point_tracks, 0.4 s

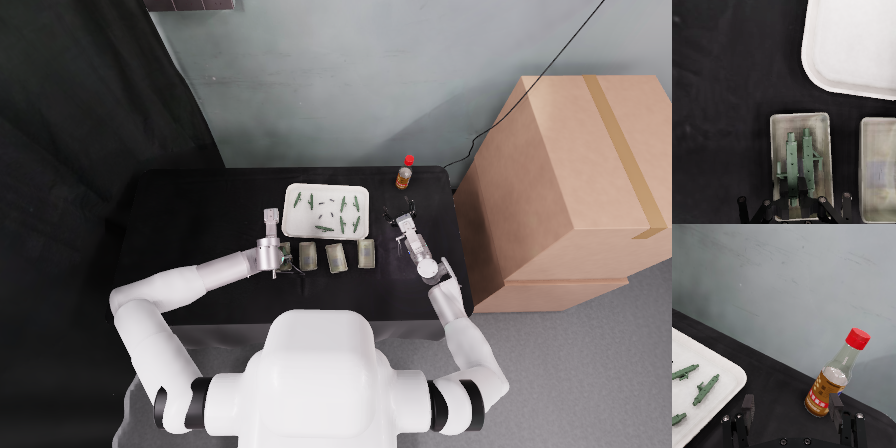R 202 -62 1225, -30 -81 51, 89 -43 -17, 71. L -189 123 1221, -5 16 99, 99 -11 7, 9. Camera 1184, 1 -45 -90
0: (411.1, 235.1, 1.164)
1: (384.3, 211.5, 1.233)
2: (409.1, 199.5, 1.218)
10: (275.2, 258.6, 1.103)
11: (283.6, 260.4, 1.222)
12: (274.8, 261.4, 1.220)

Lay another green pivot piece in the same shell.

10: (275.2, 259.1, 1.102)
11: (285.9, 260.2, 1.222)
12: (272.7, 261.7, 1.219)
